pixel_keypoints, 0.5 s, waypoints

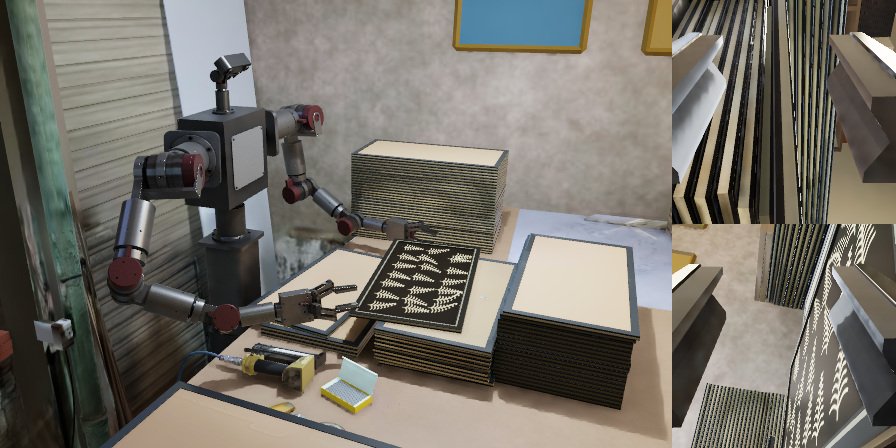R 47 197 1623, 95 -14 26, 9 98 20, 38. L 364 56 2206, 79 20 -58, -3 -93 -36, 38. Camera 932, 0 -94 -34

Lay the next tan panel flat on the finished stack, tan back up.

R450609530490580527493613529 L540506512566505510566530512
